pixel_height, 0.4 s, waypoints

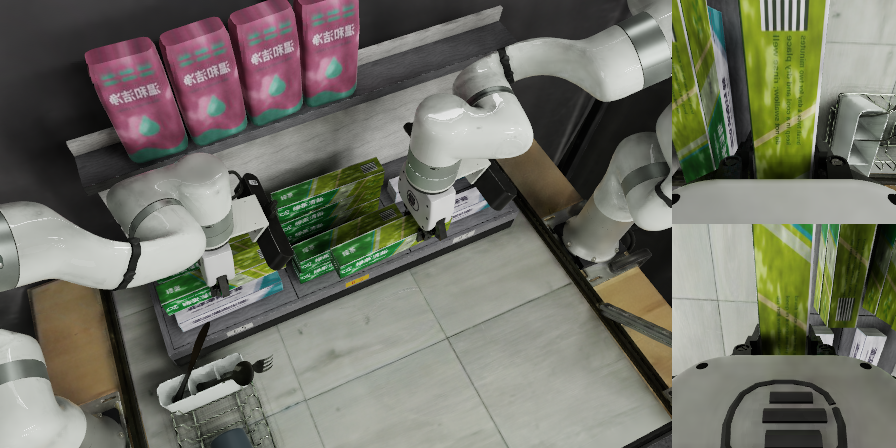R 152 836 499, 2 100 1, -45 0 90, 36. L -207 879 412, -10 99 -6, 43 -1 -90, 39. Camera 1070, 1 86 51, 100 -1 0

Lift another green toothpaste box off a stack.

R418225234500500500490 L216285164500500501487
